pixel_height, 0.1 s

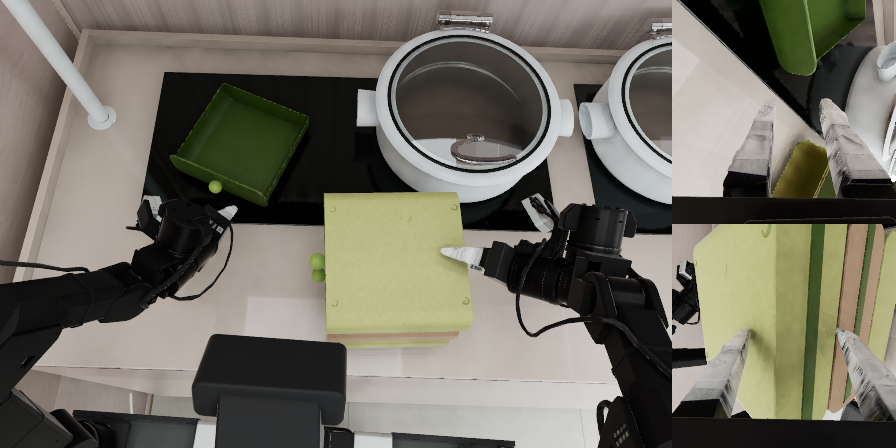R 190 679 220, -71 58 40, 64 77 1, 72. L -171 777 314, 27 66 70, 52 -71 46, 36. Camera 885, 2 93 37, 100 -2 0

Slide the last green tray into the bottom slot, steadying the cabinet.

R461257206 L214207097497482500513
